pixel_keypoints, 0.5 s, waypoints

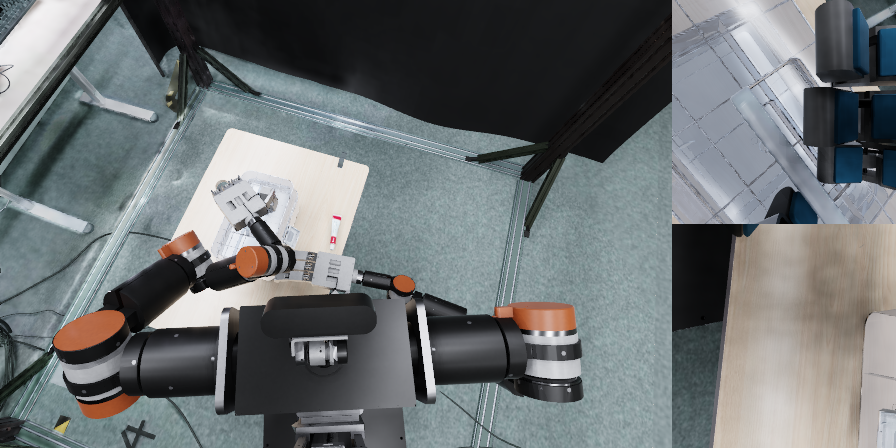R -69 212 1155, -14 39 91, 71 68 -18, 140, tips -101 -33 150, -163 -200 127, -133 -216 127, -103 -234 125. L -252 -47 1103, -1 45 89, -93 -33 16, 0, tips -101 73 131, -86 94 120, -48 86 86, -23 101 74. Camera 1222, -1 -35 -94

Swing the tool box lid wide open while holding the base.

R481583501460570502496625500t500500500i500501500m501501501r500501500 Lt500500500i500499499m500500500r500500501
